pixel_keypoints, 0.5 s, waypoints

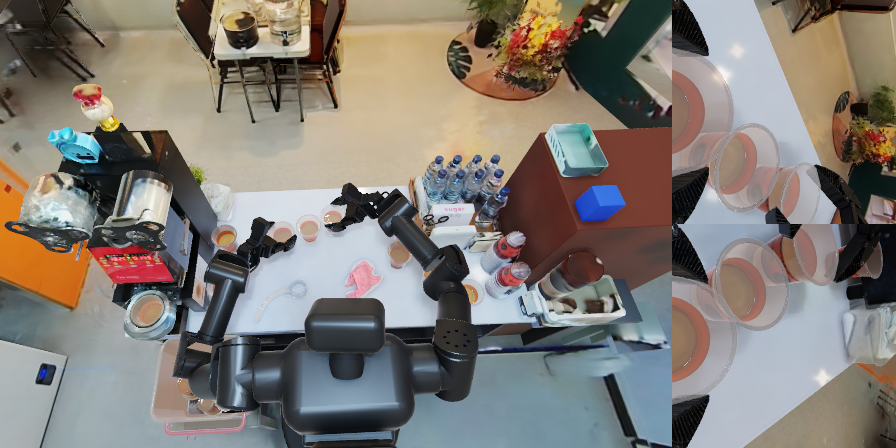R -27 -30 1415, -76 15 63, 21 -86 46, 90. L -192 24 1378, 45 -36 81, 84 47 -25, 91. Camera 1328, 0 -47 -88

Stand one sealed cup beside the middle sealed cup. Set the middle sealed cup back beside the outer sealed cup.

R518482510491507510496474506 L432531510462521511440502509
